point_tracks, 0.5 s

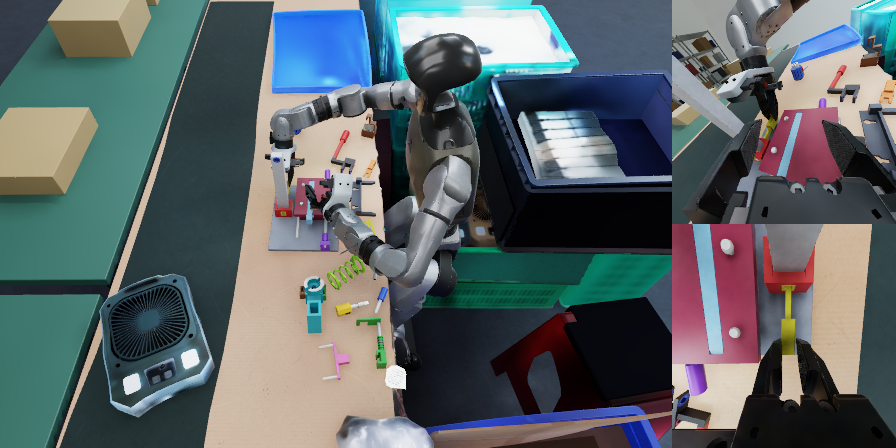R -138 -114 1239, -2 86 50, -100 -3 2, 14. L -37 -96 1139, -38 -58 72, 88 1 47, 68. Camera 948, 0 -61 -79
0: (284.6, 141.5, 1.179)
1: (292.4, 183.0, 1.239)
2: (280.4, 182.7, 1.240)
10: (339.8, 213.0, 1.053)
11: (336.7, 187.3, 1.160)
12: (305.8, 185.6, 1.118)

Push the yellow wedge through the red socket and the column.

0: (283.6, 145.1, 1.171)
1: (289.3, 186.6, 1.231)
2: (282.1, 186.5, 1.232)
10: (339.7, 212.9, 1.053)
11: (336.7, 187.2, 1.160)
12: (305.7, 185.5, 1.118)
